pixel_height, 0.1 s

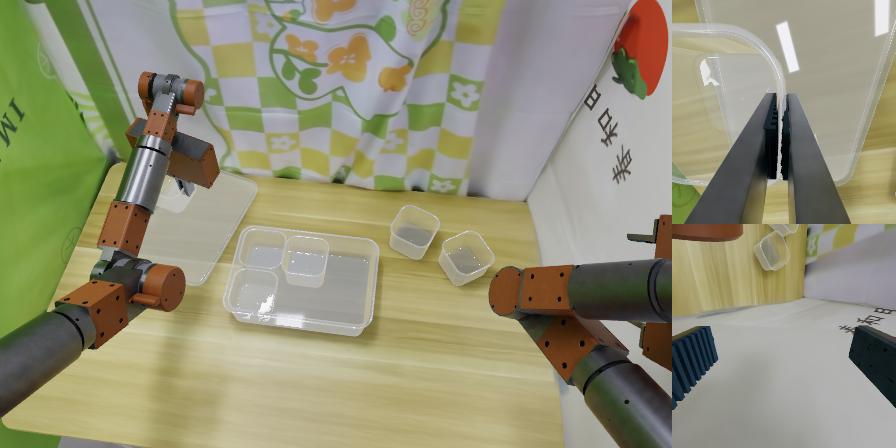R 373 575 275, 6 83 56, 9 -56 82, 88. L -310 868 621, -4 100 3, 92 5 -38, 2. Camera 953, 0 85 52, 100 0 0

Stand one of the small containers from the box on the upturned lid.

R637278378500500500500 L189191072500500500498
